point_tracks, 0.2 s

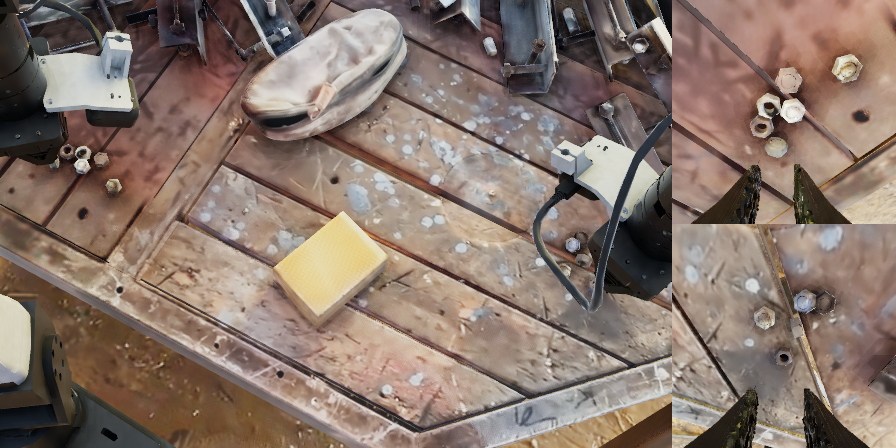R 249 42 704, -8 43 90, 75 -57 33, 29. L -271 -72 733, -7 41 91, 25 89 -38, 21. Camera 696, 7 -40 -91
0: (682.3, 211.4, 0.595)
1: (600.9, 287.9, 0.695)
2: (636.2, 255.4, 0.712)
10: (0.2, 69.4, 0.624)
11: (43.9, 165.5, 0.725)
12: (38.8, 127.3, 0.741)

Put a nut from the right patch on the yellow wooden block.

0: (678.2, 210.2, 0.599)
1: (597.7, 284.8, 0.700)
2: (633.8, 252.2, 0.716)
10: (0.1, 69.2, 0.624)
11: (43.8, 165.2, 0.725)
12: (38.7, 127.3, 0.741)
